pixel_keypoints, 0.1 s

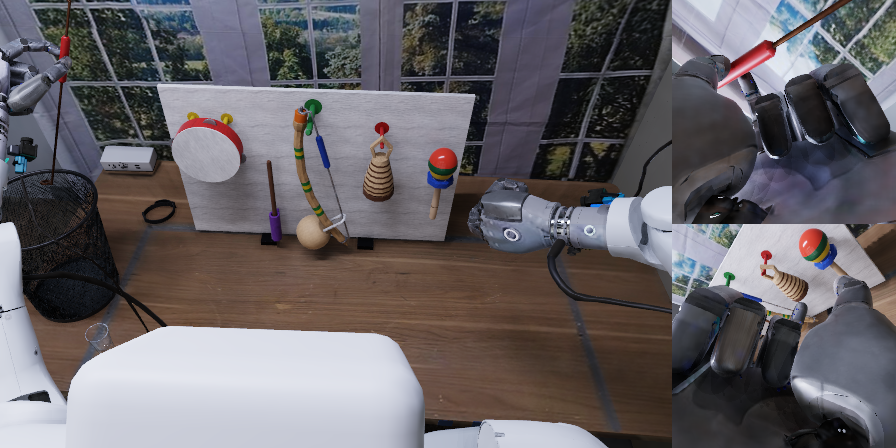R 261 -29 836, 9 -44 89, 100 2 -9, 36, tips -47 -145 227, -43 -190 227, -17 -149 123, 4 -150 118, 19 -160 112. L -437 -271 831, 69 -43 58, -70 -61 38, 10, tips -63 150 220, -64 170 221, -34 144 125, -13 145 122, 3 152 114. Camera 954, 0 -71 -71

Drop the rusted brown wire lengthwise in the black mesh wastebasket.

R676526500640473500680474500t500500500i500501500 L153314532227278527233287532t500500500l500500500
